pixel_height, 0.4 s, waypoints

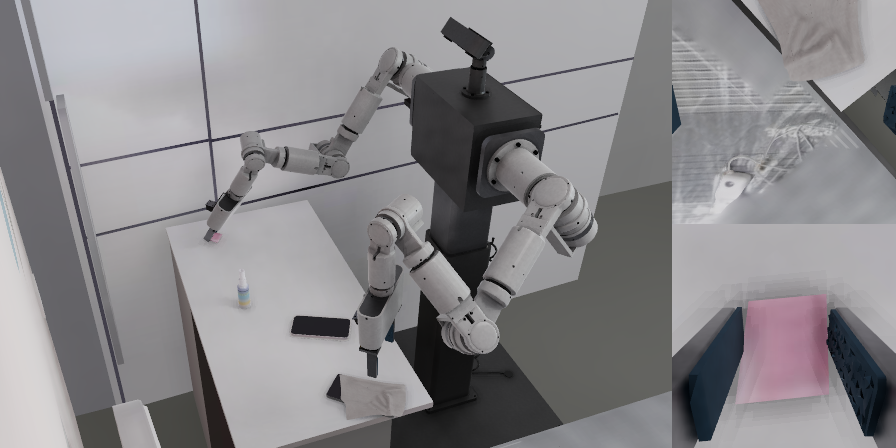R -373 1253 1785, -48 86 17, 33 0 94, 38. L 93 1069 1089, 3 100 5, 38 -5 92, 94. Camera 1275, 0 56 83, 100 0 0

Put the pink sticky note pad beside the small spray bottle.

R211227044500499500494 L381354207500500500500
